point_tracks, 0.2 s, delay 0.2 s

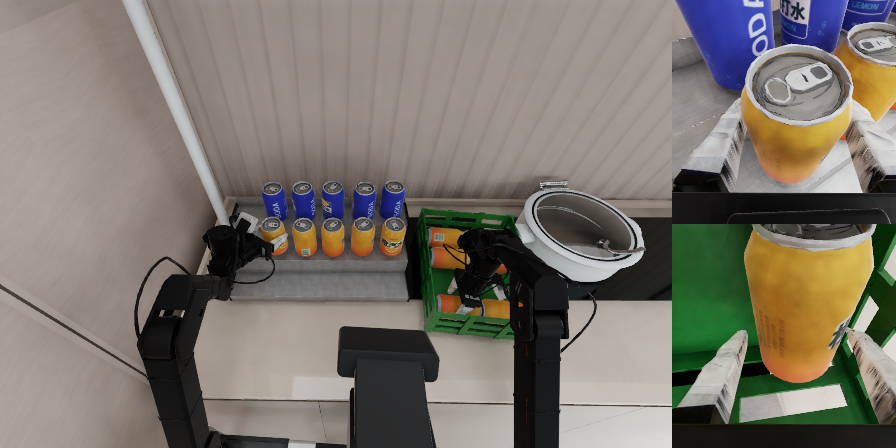R 329 220 844, -21 74 64, -9 64 -77, 79. L -176 20 856, 53 -46 71, 84 41 -36, 66. Camera 843, -1 -67 -75
0: (476.1, 276.1, 0.768)
1: (450.6, 288.9, 0.882)
2: (458.0, 318.6, 0.807)
10: (241.6, 253.8, 0.771)
11: (285.5, 237.6, 0.840)
12: (262.2, 224.9, 0.871)

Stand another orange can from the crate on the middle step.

0: (471.3, 279.7, 0.786)
1: (449.0, 299.8, 0.881)
2: (453.5, 316.4, 0.835)
10: (242.5, 255.3, 0.783)
11: (287.8, 240.6, 0.849)
12: (260.6, 225.8, 0.887)
